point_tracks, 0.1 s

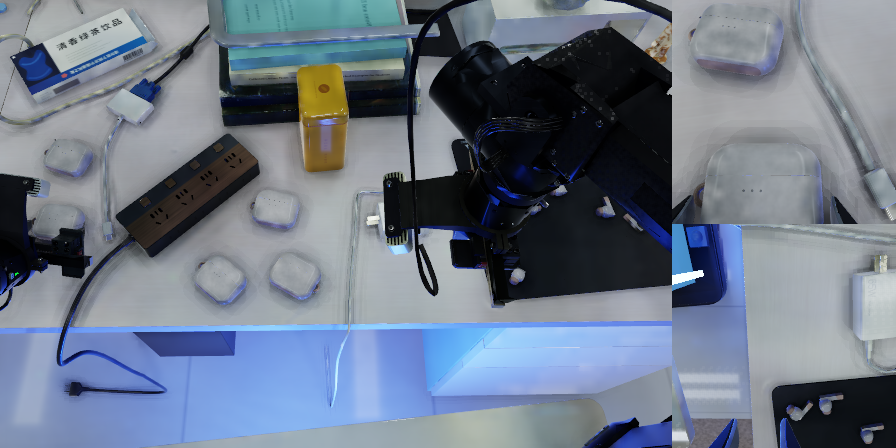R 129 24 574, -10 44 89, -2 -90 44, 21. L -367 9 731, 8 -34 94, 99 13 -3, 68. Camera 688, 3 -44 -90
0: (506.3, 188.8, 0.467)
1: (465.1, 266.3, 0.565)
2: (460.4, 229.6, 0.583)
10: (-6.6, 269.9, 0.619)
11: (86.4, 235.6, 0.729)
12: (20.0, 226.5, 0.732)

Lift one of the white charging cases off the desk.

0: (506.3, 188.8, 0.467)
1: (465.1, 265.9, 0.565)
2: (460.5, 230.0, 0.583)
10: (-6.4, 271.4, 0.620)
11: (71.5, 234.7, 0.731)
12: (35.8, 229.8, 0.733)
